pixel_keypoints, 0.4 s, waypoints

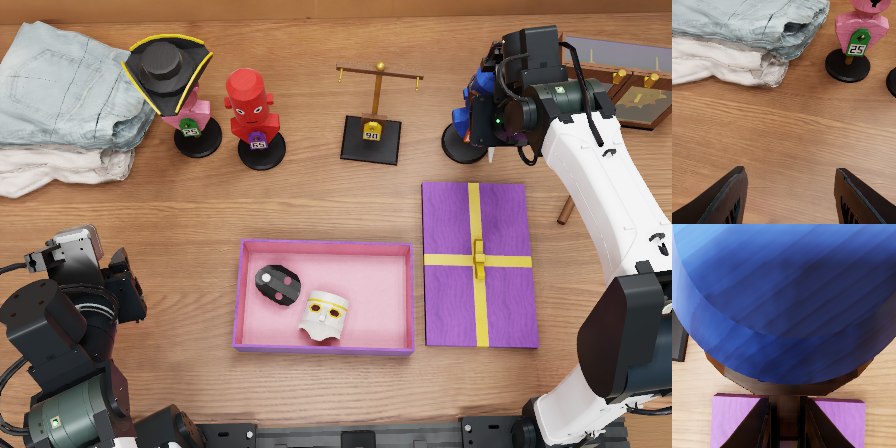R 229 -146 830, -1 -12 99, 100 -1 1, 16. L -293 46 720, -18 -58 80, 98 -21 7, 42. Camera 899, 0 -33 -94

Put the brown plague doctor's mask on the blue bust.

R682343500638351500672351500 L255655500298546500245562500
